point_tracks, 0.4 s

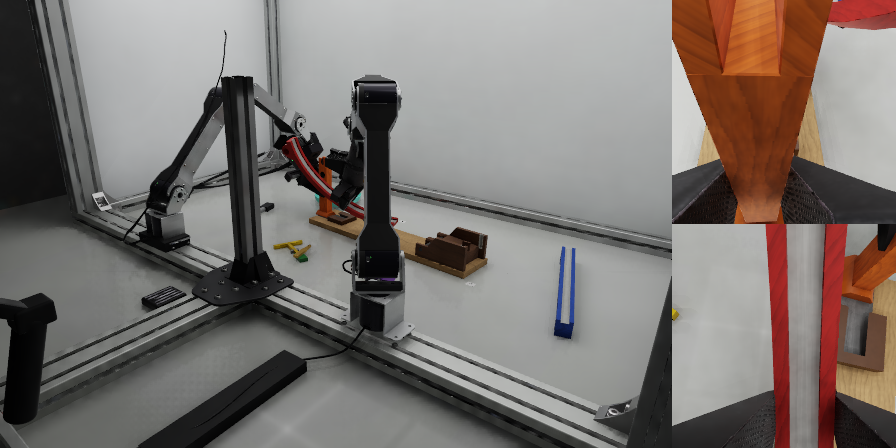R 25 -51 1265, -20 66 72, 54 -54 65, 28. L -29 -85 1395, 57 78 -27, -69 27 -67, 20. Camera 500, 0 -93 -36
0: (357.0, 168.1, 1.179)
1: (341.0, 208.7, 1.250)
2: (351.0, 199.0, 1.280)
10: (301.6, 160.7, 1.427)
11: (320.2, 194.8, 1.381)
12: (330.4, 191.5, 1.408)

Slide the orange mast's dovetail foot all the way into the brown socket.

0: (357.1, 168.2, 1.179)
1: (343.9, 205.9, 1.259)
2: (348.1, 201.8, 1.272)
10: (303.0, 161.2, 1.422)
11: (324.3, 194.8, 1.384)
12: (329.4, 193.2, 1.397)
